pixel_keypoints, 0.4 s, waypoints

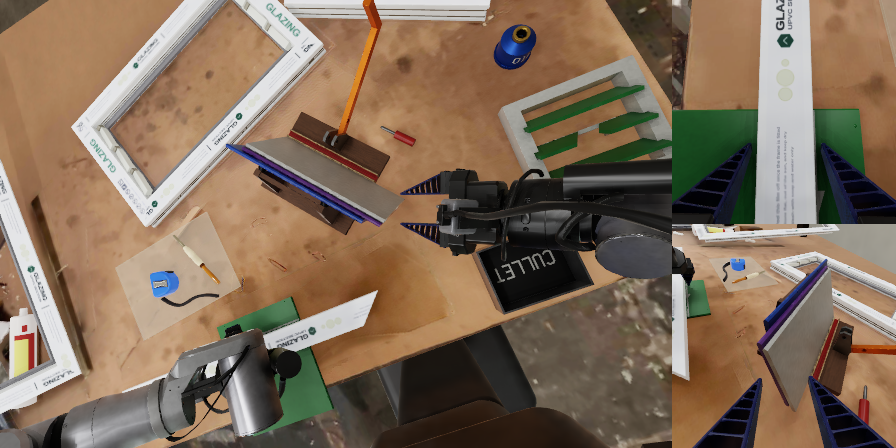R 115 -25 550, -79 -4 61, -1 -100 -8, 48. L -201 284 709, -33 29 90, -38 -91 15, 71. Camera 692, -22 -8 -97

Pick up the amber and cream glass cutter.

R647479500570506500570449500 L409710481396668485412737483
